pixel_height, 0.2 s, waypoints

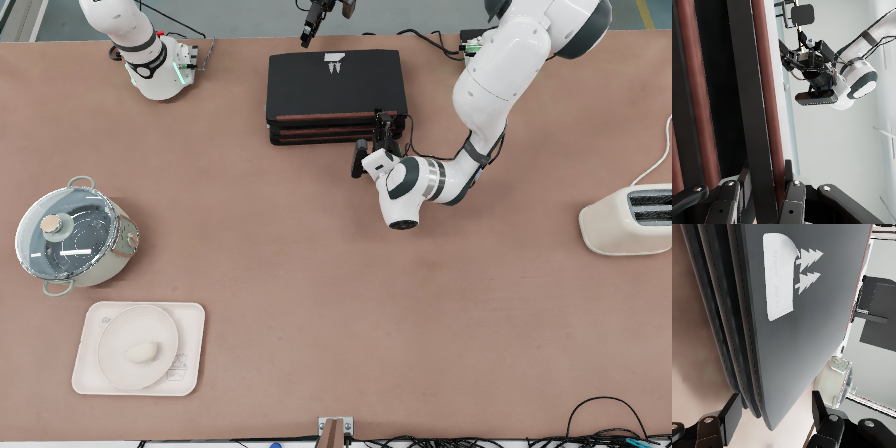R -112 948 925, -44 41 -80, 6 -88 -48, 63. L 99 952 661, -14 16 98, 12 -98 18, 30. Camera 1052, -2 94 34, 100 2 0

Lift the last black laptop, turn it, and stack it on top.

R304041106500500500496 L377116102500500500470
